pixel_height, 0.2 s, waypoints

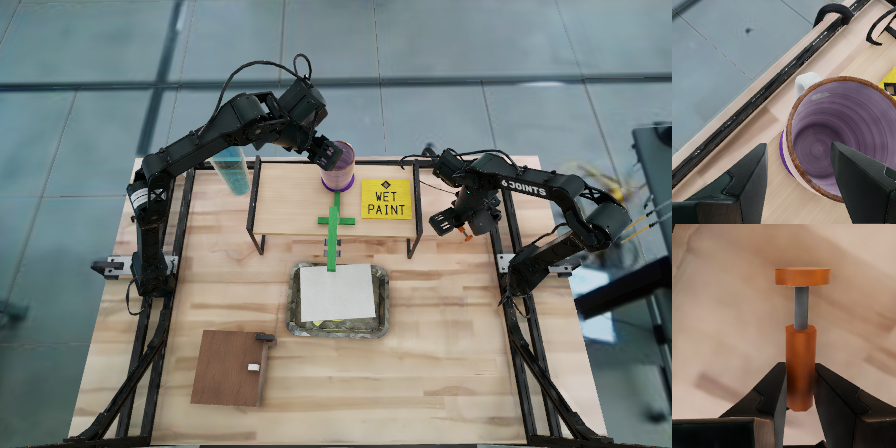R 316 992 463, 3 100 -5, -88 0 -48, 14. L -46 758 549, 42 81 41, 72 -3 -69, 34. Camera 1038, -1 91 42, 100 1 0

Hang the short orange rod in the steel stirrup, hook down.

R458223048500500499486 L319145280499500501501
